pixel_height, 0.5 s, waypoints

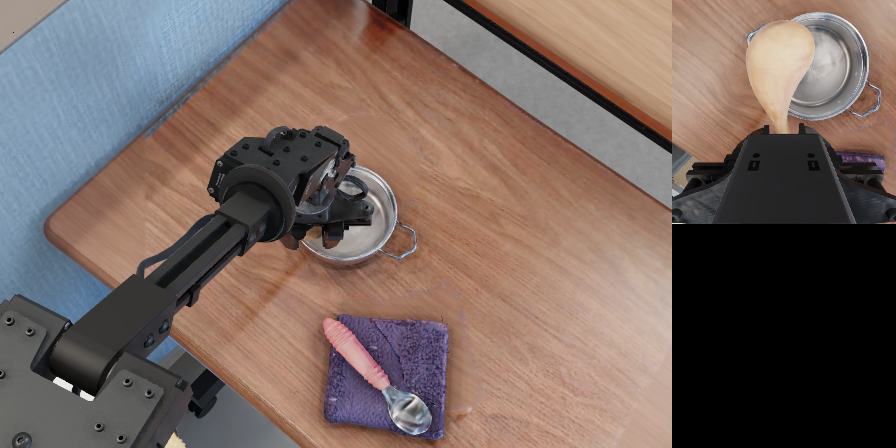R -21 763 336, -1 100 8, 100 1 1, 20. Camera 855, 0 91 41, 100 0 0

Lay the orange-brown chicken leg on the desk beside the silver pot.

R212205081519506502480
